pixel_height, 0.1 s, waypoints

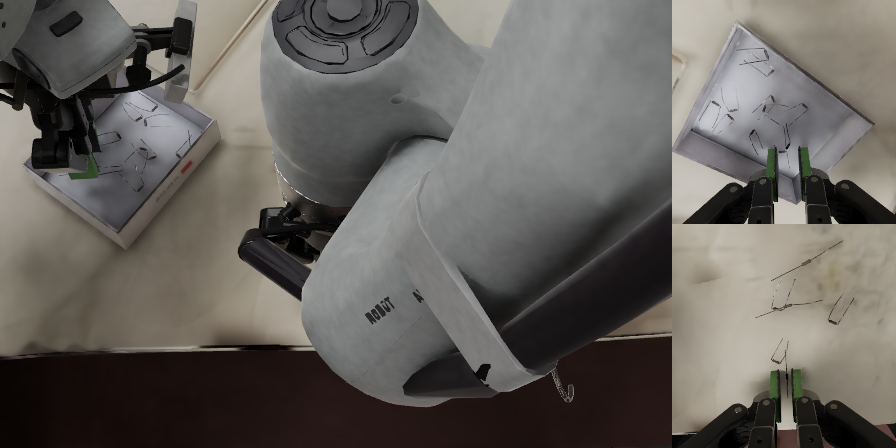R -5 677 240, -1 100 0, 100 1 -4, 13. L -227 655 333, -3 99 -14, 4 -14 -99, 21. Camera 689, -2 93 38, 100 2 0

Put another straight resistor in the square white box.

R346264012500500500488 L084154034500501500501
